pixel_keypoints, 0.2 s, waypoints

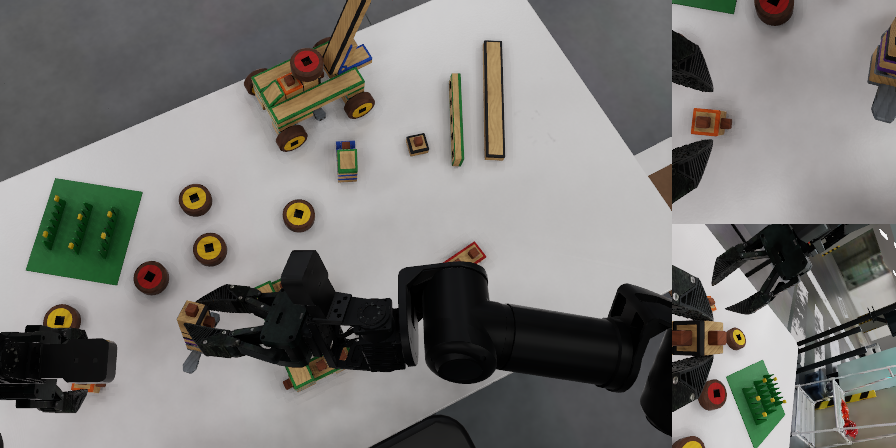R -181 121 846, -92 -3 39, 29 -74 61, 31. L -351 206 902, 10 27 96, 0 96 -28, 46. Camera 1004, 0 -31 -95

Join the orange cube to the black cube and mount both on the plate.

R435656509359656539364634509 L199717503232771499242693504
